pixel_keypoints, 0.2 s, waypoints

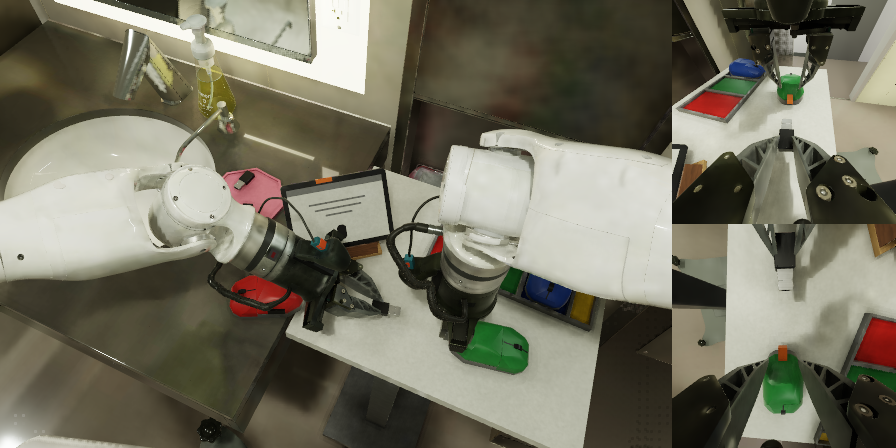R 160 134 687, 5 57 82, 24 -80 55, 31. L 54 117 713, 80 46 38, -21 81 -55, 17. Camera 705, 0 -57 -83

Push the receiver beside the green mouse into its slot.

R624602546609680543613636537 L469568500536631507538612493
